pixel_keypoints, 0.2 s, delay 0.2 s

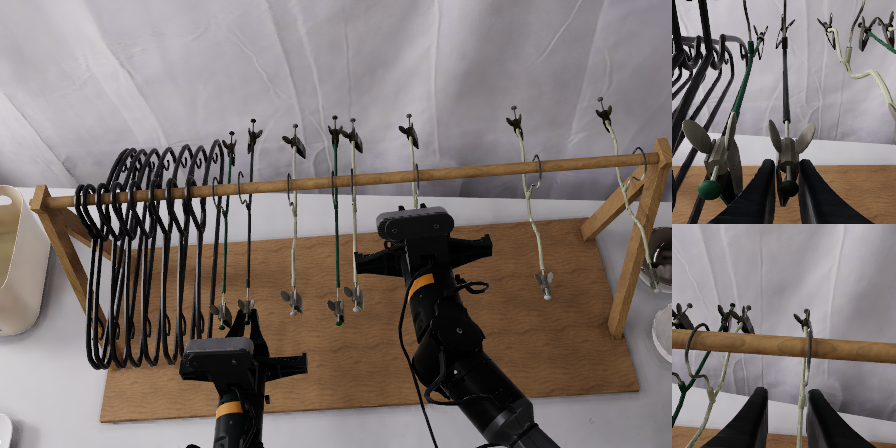R 99 -10 856, -7 -65 76, 99 -13 -2, 21. L -120 132 909, -2 -74 67, 100 -6 -4, 12. Camera 1075, -8 -56 -83

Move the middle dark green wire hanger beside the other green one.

R543610532517507523550502522 L405768506418647505404648505
